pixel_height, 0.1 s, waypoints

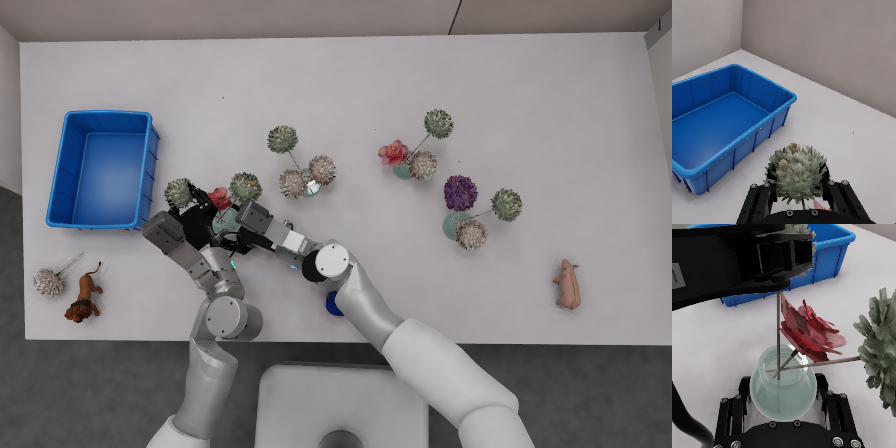R -215 874 231, -85 34 40, 43 0 90, 60. L -276 779 255, -48 26 84, 81 -25 53, 36. Camera 895, 0 97 25, 100 0 0

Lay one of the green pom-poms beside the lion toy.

R228223021500501499488 L183197116500500500482
